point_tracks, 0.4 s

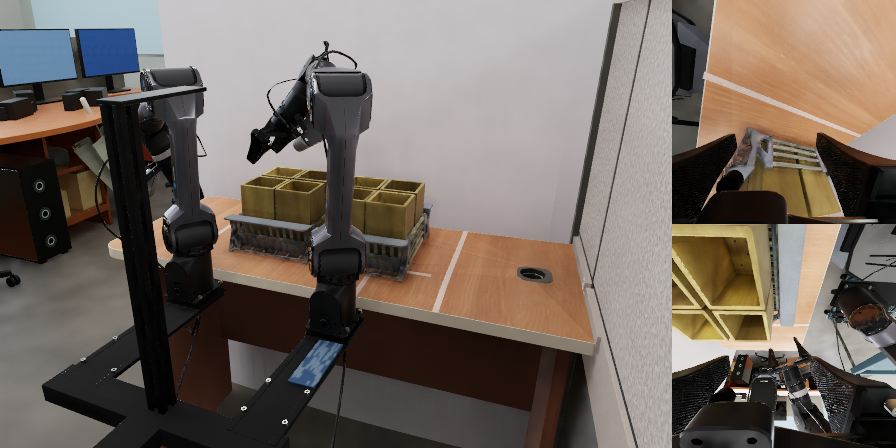R -159 -161 1157, -55 66 50, -38 34 -86, 99. L -341 -47 1259, 36 79 50, -17 -47 86, 99. Camera 515, 0 -93 -36
0: (292.7, 111.1, 1.097)
1: (278.2, 146.9, 1.209)
2: (251.7, 158.4, 1.106)
10: (170.9, 163.5, 1.199)
11: (198.1, 194.6, 1.311)
12: (195.2, 216.1, 1.207)

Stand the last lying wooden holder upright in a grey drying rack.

done
